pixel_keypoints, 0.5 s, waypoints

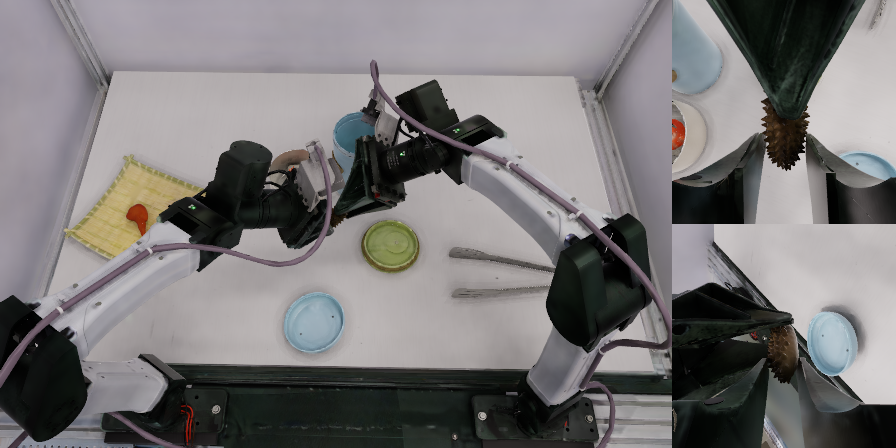R 15 -29 863, -79 26 56, 61 17 78, 19. L -15 -9 869, 81 -6 58, 38 82 -44, 28. Camera 945, 0 -50 -87

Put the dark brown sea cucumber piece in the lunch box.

R574439500503471503516476497 L425498500498518495483467505
